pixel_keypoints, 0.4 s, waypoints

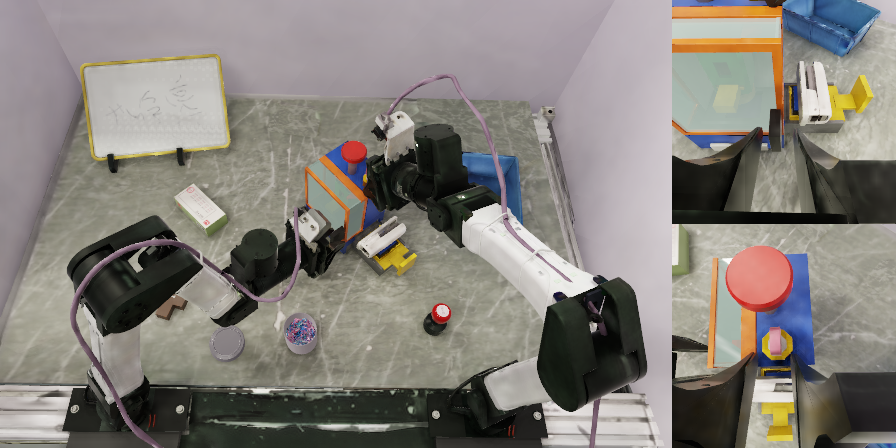R 71 -74 925, -56 -32 76, 78 -51 36, 32. L -3 25 971, 76 -48 43, 64 68 -37, 31. Camera 938, 4 -52 -86

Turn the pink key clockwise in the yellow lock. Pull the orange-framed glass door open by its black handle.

R584456490528432488548414486 L450568504507530505492506503
